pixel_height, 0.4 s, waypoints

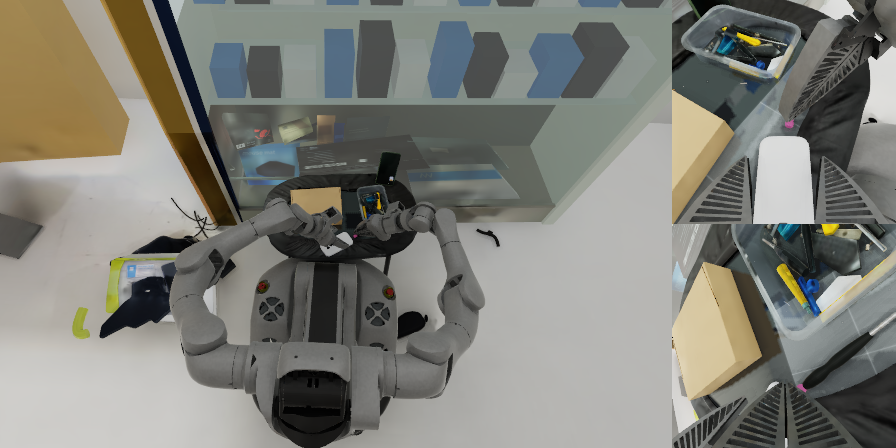R 111 1287 768, -58 77 28, 68 64 -34, 0. L 47 1284 736, 46 84 28, 53 0 -85, 72. Camera 1326, 2 85 53, 100 -2 0

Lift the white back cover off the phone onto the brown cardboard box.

R355232027501501499500 L343238030501502500501
